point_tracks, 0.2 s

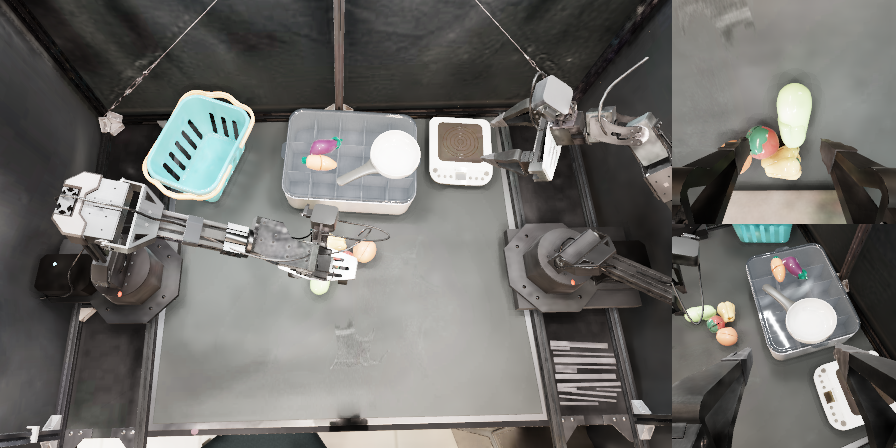R 268 -143 813, -76 -4 64, 31 -90 31, 71. L -28 102 995, 9 21 97, -98 -13 12, 71. Camera 1069, 0 -35 -94
0: (567.6, 135.2, 0.736)
1: (486.5, 163.4, 0.799)
2: (497.6, 118.6, 0.827)
10: (315.3, 265.4, 0.878)
11: (301.8, 269.4, 1.000)
12: (344.1, 275.4, 0.990)

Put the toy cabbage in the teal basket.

0: (574.4, 130.8, 0.726)
1: (492.2, 160.7, 0.789)
2: (502.7, 115.4, 0.818)
10: (317.5, 266.2, 0.873)
11: (302.5, 270.2, 0.995)
12: (345.4, 274.6, 0.986)
